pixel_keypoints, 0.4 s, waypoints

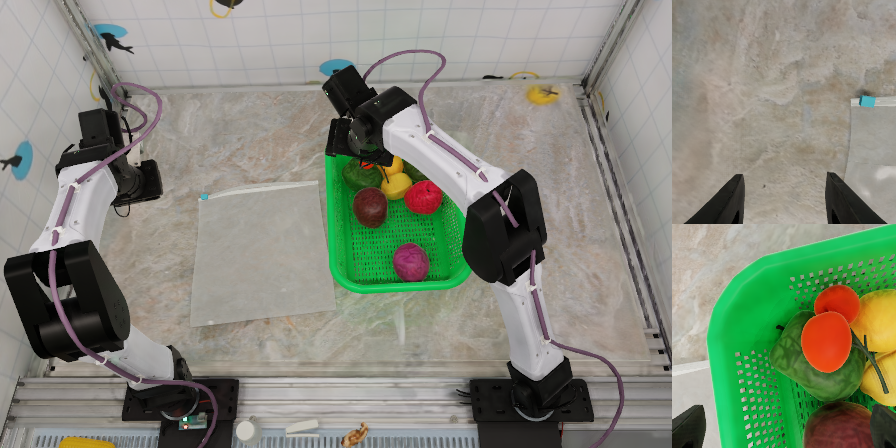R 41 -144 991, -7 4 100, 98 17 7, 76. L -367 -66 982, -7 6 100, 97 -21 8, 34. Camera 947, -4 -50 -87

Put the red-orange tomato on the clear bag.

R539376538510389534552401533 L289434500323444500297453500
